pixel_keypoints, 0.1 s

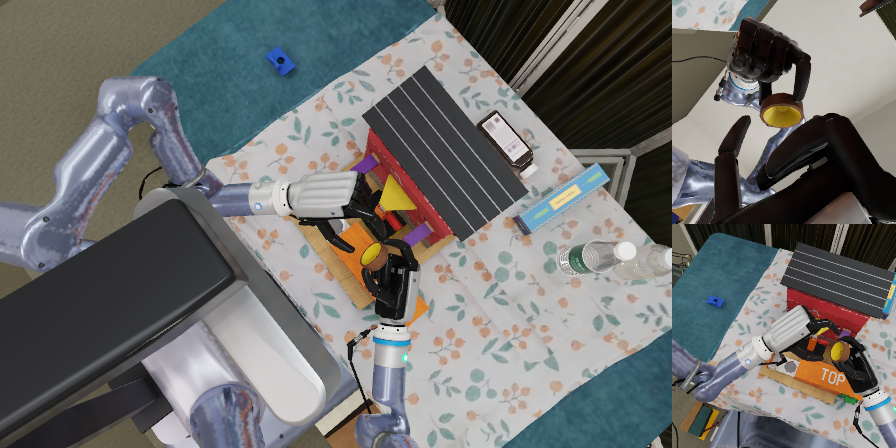R 65 54 818, -39 -52 -76, 53 -80 28, 50, tips -36 60 130, -37 130 137, -33 84 80, -50 84 71, -68 90 65. L 49 25 817, 47 88 -6, 67 -40 -63, 63, tips 47 50 130, 50 131 139, 39 83 80, 54 85 69, 70 91 59. Camera 1108, 0 -16 -99

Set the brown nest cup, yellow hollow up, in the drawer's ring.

R561596500537557509542542492t500500500i500499500m500500500r500500500 L499436499554516496515547502t500500500i500500500
